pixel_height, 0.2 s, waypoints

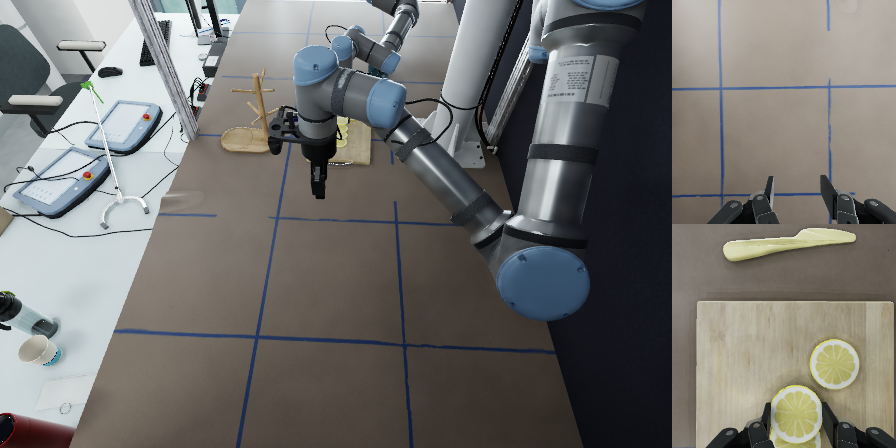R 21 963 1192, 1 100 0, 100 -1 -7, 57. L -36 655 572, 0 100 0, 5 0 100, 56. Camera 999, 0 82 58, 100 0 0

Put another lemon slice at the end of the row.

R341121032500501500460 L321187345501500500501
